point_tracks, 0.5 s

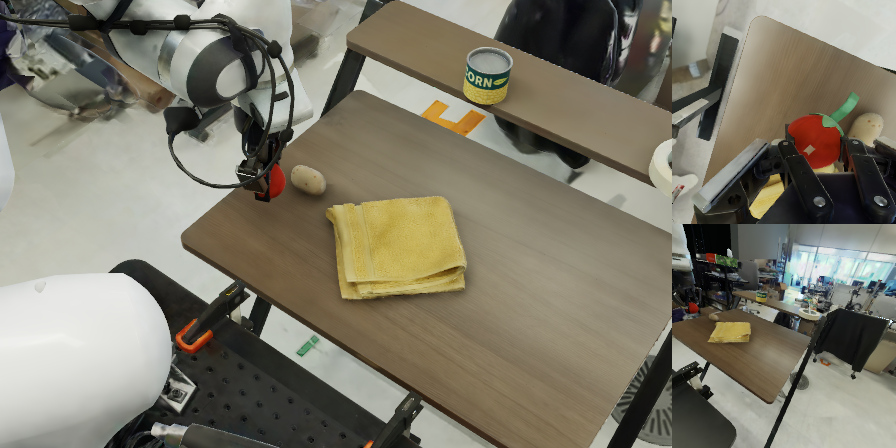R -96 -57 1227, -1 66 75, 26 -72 64, 40. Camera 943, 0 -68 -73
0: (262.5, 119.2, 1.137)
1: (260.7, 198.6, 1.208)
2: (274.0, 169.1, 1.246)

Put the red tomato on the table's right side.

0: (262.8, 121.3, 1.134)
1: (265.9, 193.0, 1.214)
2: (270.6, 183.4, 1.227)
